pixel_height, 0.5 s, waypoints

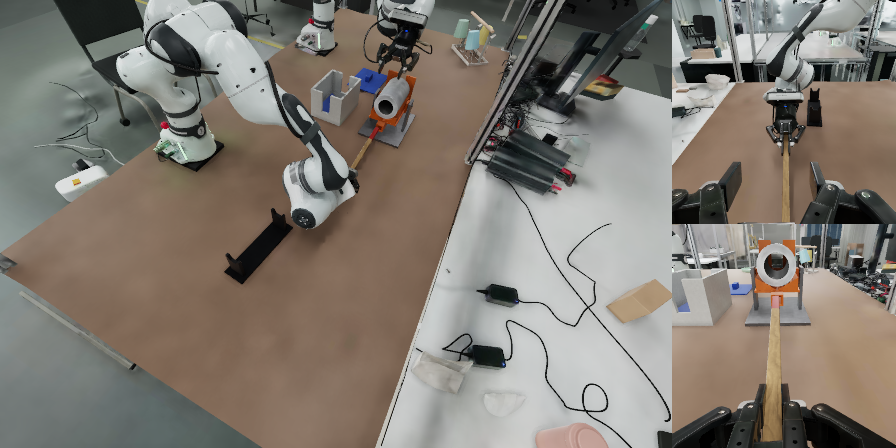R 96 775 763, 40 35 85, 91 0 -42, 17. L 217 530 1010, -40 37 -84, -90 0 43, 66. Camera 861, 5 82 58, 100 -7 0

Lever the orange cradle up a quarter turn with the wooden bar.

R350175079500500500484 L389073332500500500501
